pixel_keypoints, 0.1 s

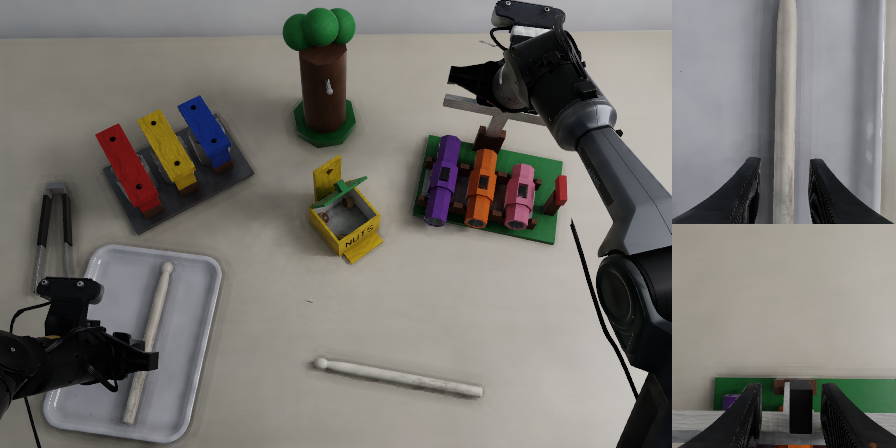R 231 -178 842, 10 -8 99, 97 21 -9, 31. L -272 160 798, 24 9 97, 97 4 -25, 25. Camera 856, 0 -41 -91

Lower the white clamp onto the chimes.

R687288516654301513687311513 L229702500308687499274683501
